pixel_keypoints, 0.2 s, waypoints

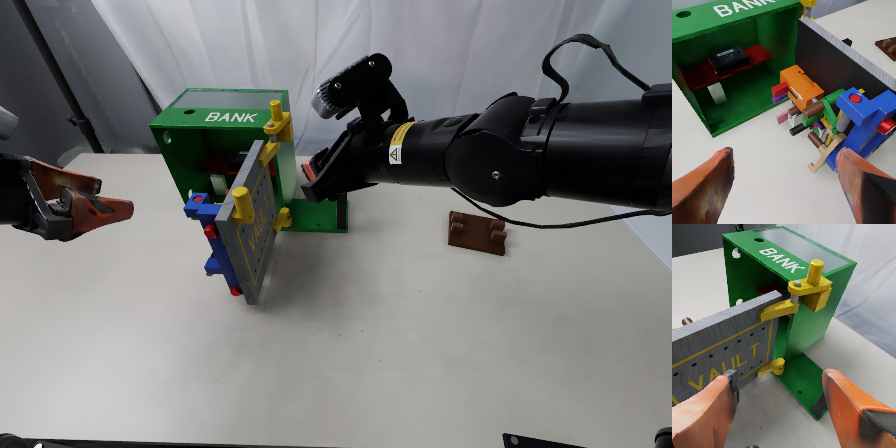R -9 -87 394, -57 -15 81, 72 -56 41, 60. L -291 -34 380, 49 -6 87, 81 41 -42, 69. Camera 481, 0 -72 -70

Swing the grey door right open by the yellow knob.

R518421384426460394473412415 L129455499288481498252439502
